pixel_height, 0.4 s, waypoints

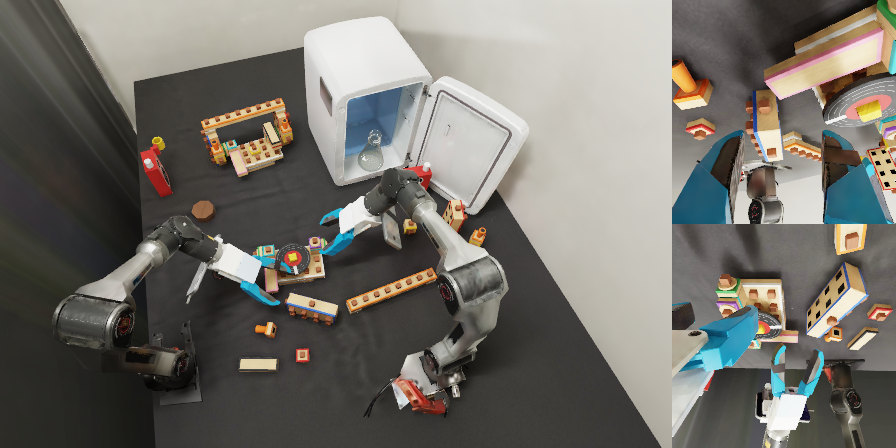R -14 919 503, -47 88 2, 7 6 -100, 68. L -127 938 376, 63 77 -9, 28 -12 95, 69. Camera 1030, 1 86 51, 100 -1 0

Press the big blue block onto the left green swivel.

R327243063493489503501 L295301076481496481501
